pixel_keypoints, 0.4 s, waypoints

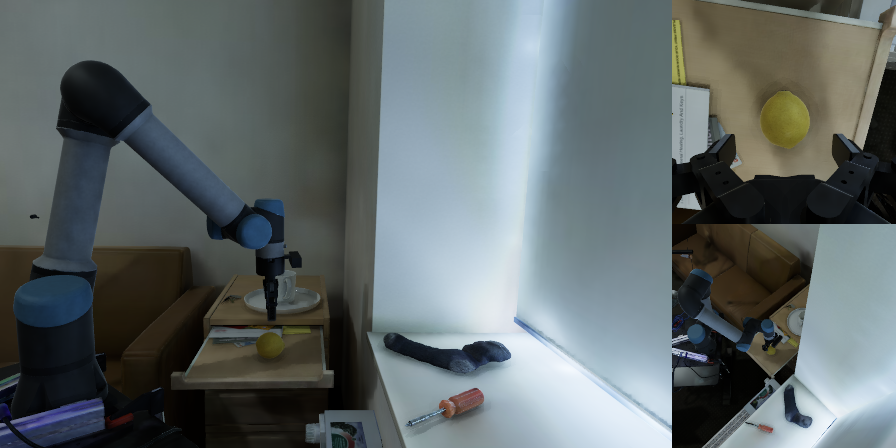R -174 237 1134, -1 99 13, 20 13 -97, 85. Camera 670, 2 -99 -13

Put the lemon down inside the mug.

R434602506433654508435679502
